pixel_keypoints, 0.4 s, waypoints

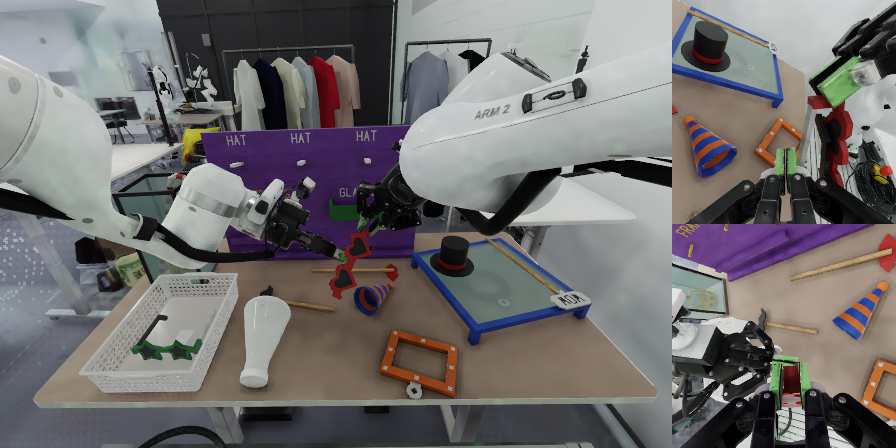R 63 4 581, -42 50 75, 88 42 21, 15. L 19 69 616, 91 42 4, 6 -5 -100, 0. Camera 558, -4 -87 -48

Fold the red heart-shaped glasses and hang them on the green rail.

R569449500527500503537507497 L456516484510553484509552485
